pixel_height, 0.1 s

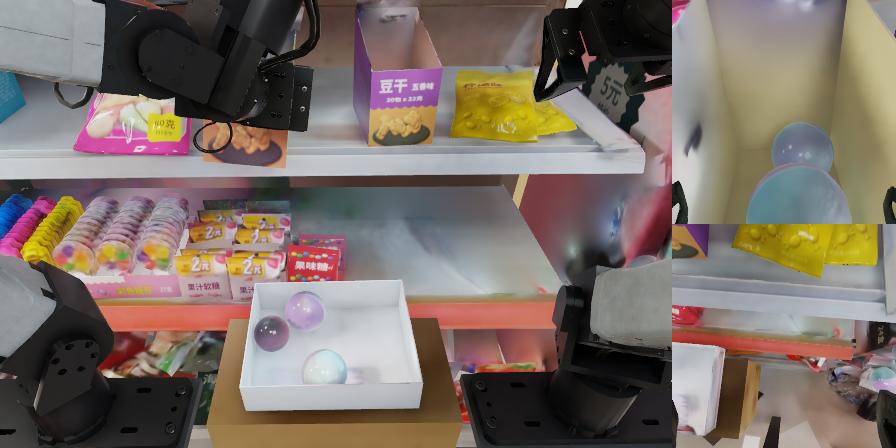R 253 160 443, -9 81 58, 99 0 15, 97. L -101 200 519, -7 39 92, 99 14 2, 94. Camera 306, 0 60 80, 100 0 0

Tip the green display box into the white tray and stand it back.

R590085146500500500501 L249080134501504490494
